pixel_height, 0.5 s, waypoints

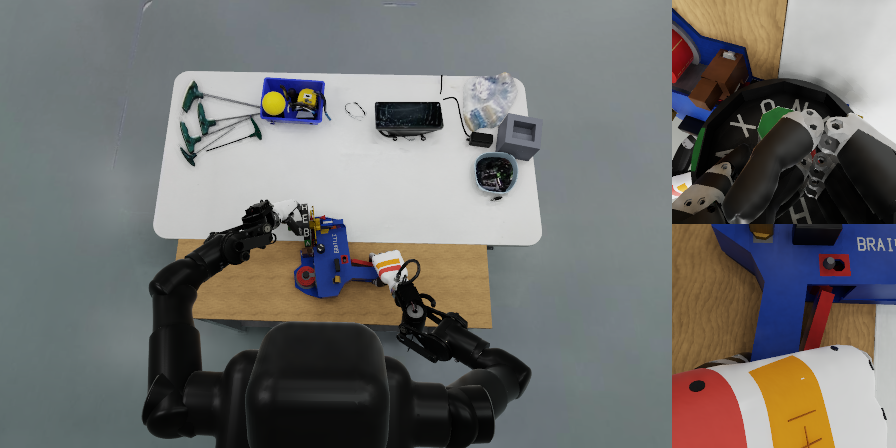R 112 1279 249, -51 86 1, -11 -8 99, 50, tips -41 118 187, -41 185 202, -46 125 145, -65 132 133, -87 137 128. L -88 1236 378, 66 72 -20, -9 34 93, 48, tips 35 98 196, 38 178 208, 41 119 149, 61 124 139, 84 127 136. Camera 1306, 0 96 29, 100 0 0

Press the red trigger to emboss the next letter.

R373268027500500500541t500488502i504513496l500500500 L304225071500500500506t500500500i500500500m500500500
